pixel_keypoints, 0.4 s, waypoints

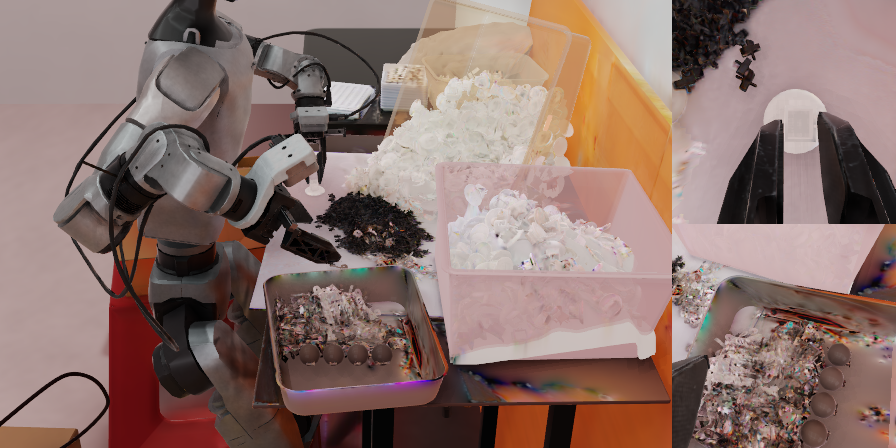R -20 13 1073, 75 35 57, 36 50 -79, 82. L -37 -77 1554, 6 99 -11, -99 5 -9, 12. Camera 698, 0 -88 -48

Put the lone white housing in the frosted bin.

R399460500468485500499552500 L486286480495389471506387472
